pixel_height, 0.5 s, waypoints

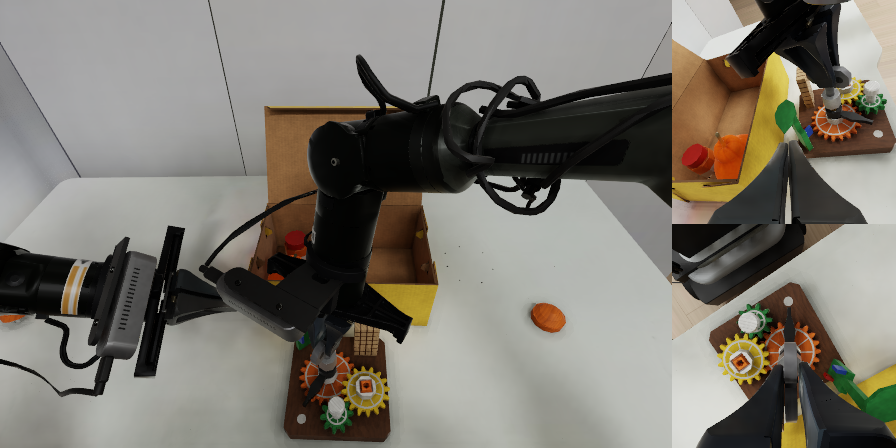R -19 377 208, -15 97 -21, -85 -2 53, 10. L -133 351 243, 89 42 15, 2 30 -95, 0. Camera 491, -1 68 73, 100 2 0

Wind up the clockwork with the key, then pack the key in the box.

R328348099498499496490 L228302141500500501500
